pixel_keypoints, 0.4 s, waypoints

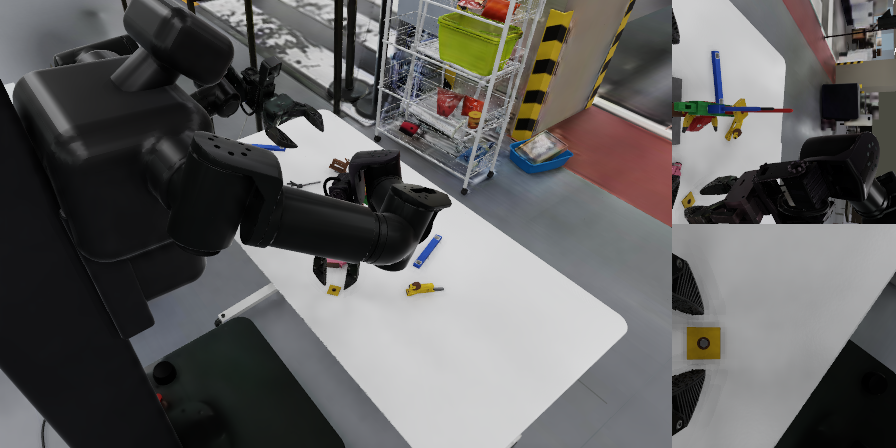R -2 145 1163, -8 87 48, -96 -20 20, 45. L -53 -205 1239, 71 66 -26, -67 51 -54, 94. Camera 924, 1 -73 -69

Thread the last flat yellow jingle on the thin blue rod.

R502531504510599504487590503 L448337500464393502493368498
